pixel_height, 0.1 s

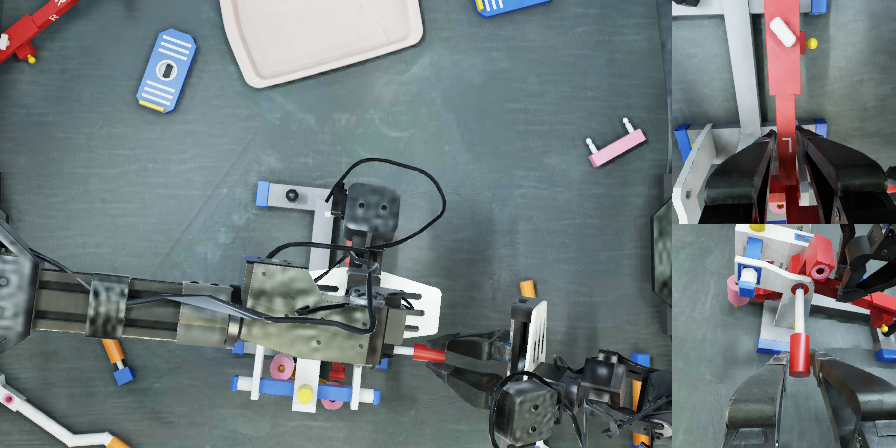R 118 783 -111, -87 47 13, 3 -21 98, 15. L 29 787 -51, 1 100 8, 100 0 -9, 14. Camera 871, 2 100 3, 100 -2 0

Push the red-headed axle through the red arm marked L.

R431355090501500501485 L352297085500500500513
